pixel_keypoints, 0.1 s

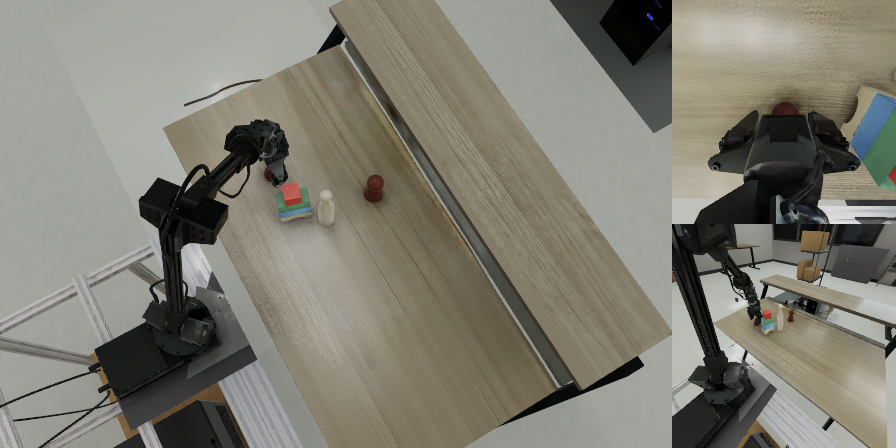R -123 -107 1151, 0 28 96, 49 84 -25, 49. Camera 1105, 1 -29 -96

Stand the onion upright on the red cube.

R429382512427398511445446510
